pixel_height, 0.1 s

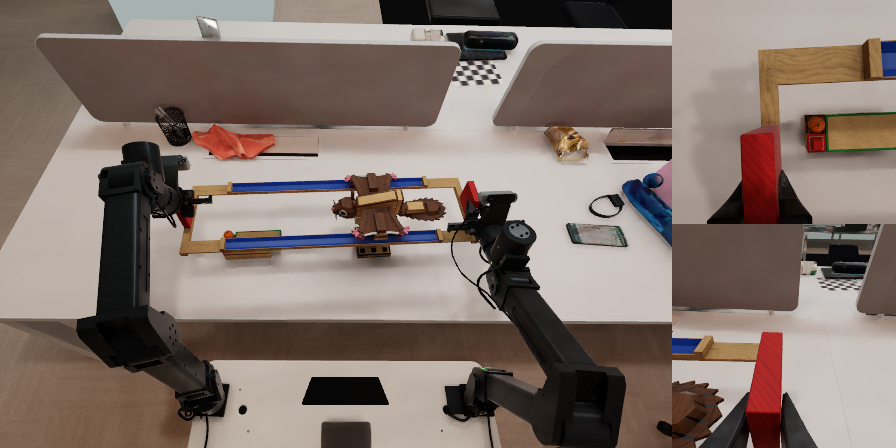R 348 696 500, -7 21 98, 100 2 7, 16. L -339 687 468, -4 90 43, 100 1 7, 16. Camera 915, 2 85 53, 100 -2 0

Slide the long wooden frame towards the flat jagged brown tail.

R478196248503501497484 L182204239504500497484
